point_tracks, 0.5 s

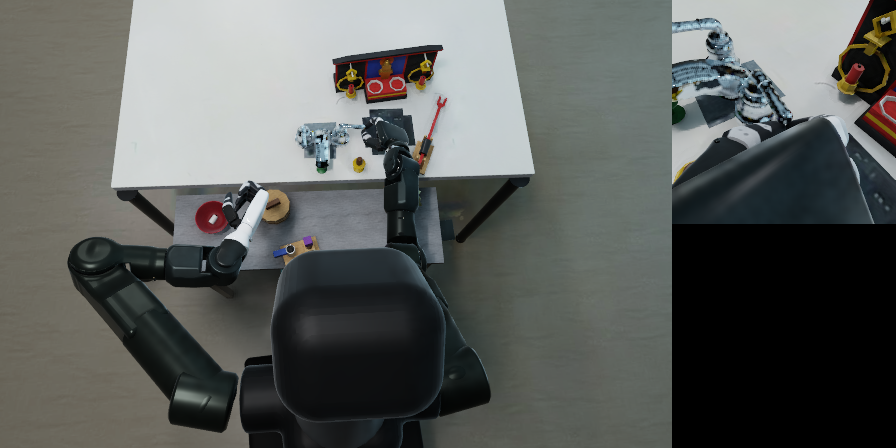R 74 -262 1252, -67 -35 65, 55 -83 12, 0, tips -34 76 203, -24 95 197, -28 70 135, -50 80 129, -71 91 124. L -230 -80 1080, -36 -61 70, 93 -31 22, 35, tips 11 56 214, 6 110 210, 19 64 148, 41 72 143, 64 83 142. Camera 1188, 0 -30 -95
0: (395.9, 139.2, 1.174)
1: (360.8, 131.9, 1.250)
2: (364.8, 126.1, 1.253)
3: (-0.034, 0.076, 0.203)
4: (-0.024, 0.095, 0.197)
5: (-0.028, 0.070, 0.135)
6: (-0.050, 0.080, 0.129)
7: (-0.071, 0.091, 0.124)
10: (251.1, 221.2, 0.995)
11: (250.5, 187.1, 1.085)
12: (228.1, 193.8, 1.074)
13: (0.011, 0.056, 0.214)
14: (0.006, 0.110, 0.210)
15: (0.019, 0.064, 0.148)
16: (0.041, 0.072, 0.143)
17: (0.064, 0.083, 0.142)

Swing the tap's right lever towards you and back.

0: (387.9, 150.9, 1.167)
1: (353.4, 141.9, 1.244)
2: (357.5, 136.2, 1.246)
10: (251.1, 221.2, 0.995)
11: (251.1, 186.9, 1.086)
12: (227.4, 194.0, 1.073)
13: (0.012, 0.057, 0.214)
